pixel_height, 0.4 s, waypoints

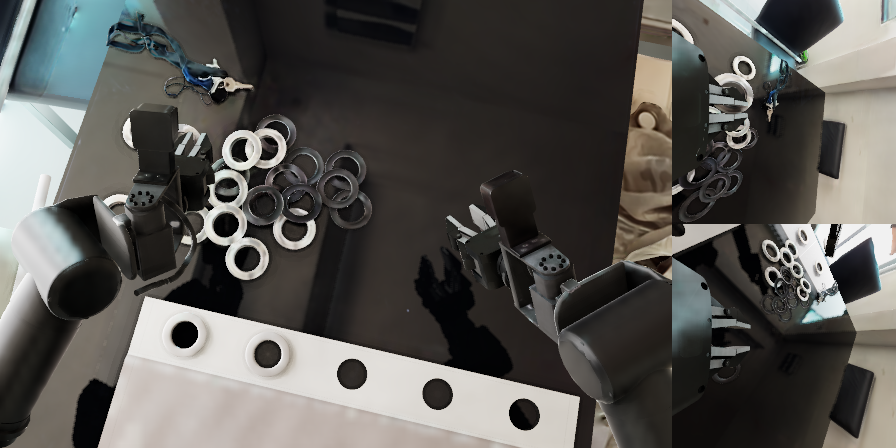R 177 840 224, -30 74 60, 90 0 44, 29. L -196 835 333, 8 64 76, 99 -1 -10, 13. Camera 968, 0 97 25, 100 0 0

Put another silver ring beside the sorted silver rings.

R466222128500500500501 L142163044499473502487
